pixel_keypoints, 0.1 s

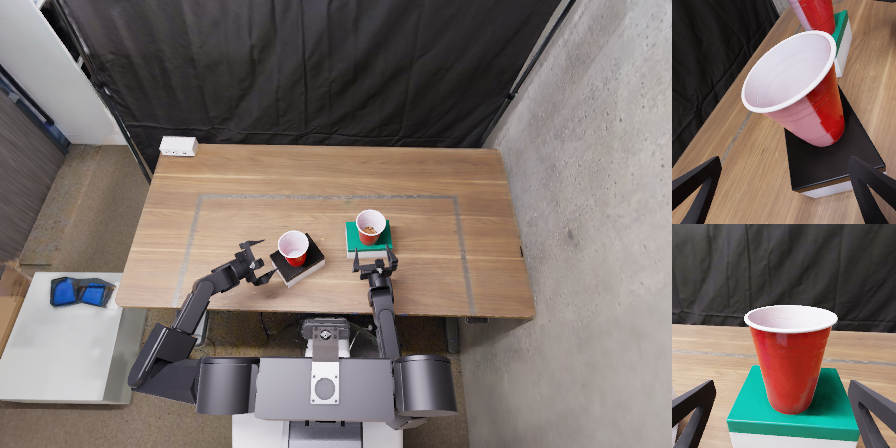R 119 85 1287, -13 -89 44, 99 -11 7, 99. L -222 103 1265, 70 -36 62, 40 91 8, 99. Camera 1340, 0 -47 -88

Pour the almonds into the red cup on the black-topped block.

R542592503518544506553538505 L398568518438569504424524516
